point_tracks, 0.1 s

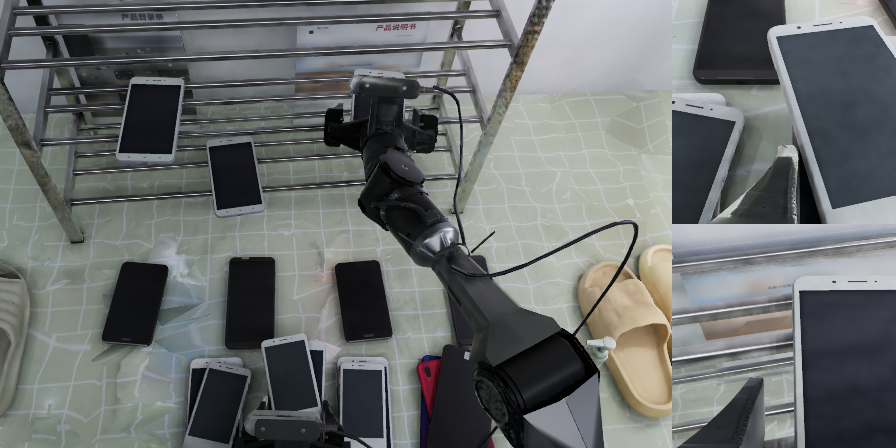R 61 -155 901, 2 -52 85, 100 7 2, 100. L -54 245 843, -1 -48 87, 100 5 3, 77. Camera 903, 6 -53 -84
0: (382.9, 150.2, 0.798)
1: (337.2, 112.1, 0.900)
2: (420.7, 117.9, 0.902)
10: (290.1, 483.8, 0.738)
11: (331.4, 409.3, 0.844)
12: (258.9, 406.5, 0.841)

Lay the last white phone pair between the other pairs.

0: (383.0, 150.3, 0.798)
1: (336.7, 112.1, 0.900)
2: (421.1, 117.9, 0.902)
10: (284.8, 496.2, 0.752)
11: (317.2, 419.4, 0.858)
12: (257.6, 417.6, 0.852)
